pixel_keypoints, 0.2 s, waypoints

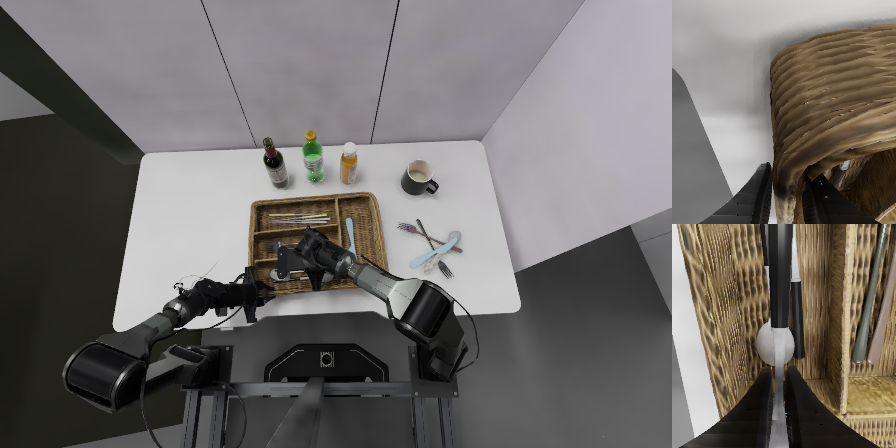R -54 118 905, -2 33 94, -5 -94 33, 6. L -187 194 934, 52 14 85, -9 -97 22, 17. Camera 1012, 1 -35 -94

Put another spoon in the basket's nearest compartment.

R472554535476575532476566529 L401606500433595499434610501
